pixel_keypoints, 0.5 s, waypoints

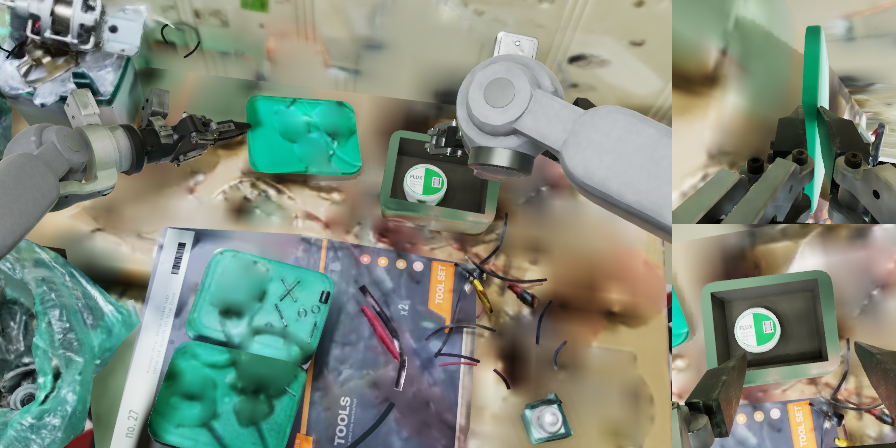R 179 -87 958, 7 6 100, 98 18 -8, 74. L -137 -142 1102, 77 -23 60, 48 -42 -77, 10. Camera 1010, 0 -42 -91

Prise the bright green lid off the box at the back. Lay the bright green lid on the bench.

R648378505602392503669408505 L344398533417371533404391540
